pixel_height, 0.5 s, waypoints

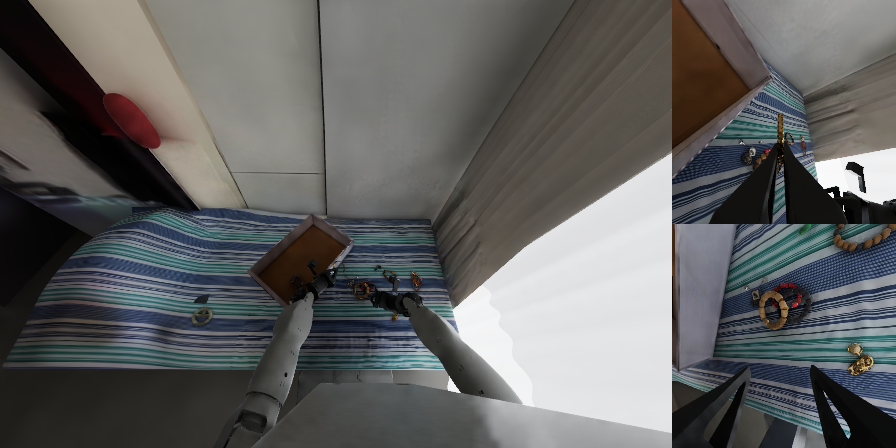R 196 915 245, -37 88 29, 89 43 -15, 69. L 1 865 369, 60 34 72, 59 -80 -12, 7. Base. Camera 1041, 0 81 59, 100 0 0

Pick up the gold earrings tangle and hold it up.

R382306106500474488494 L322263179484490501494
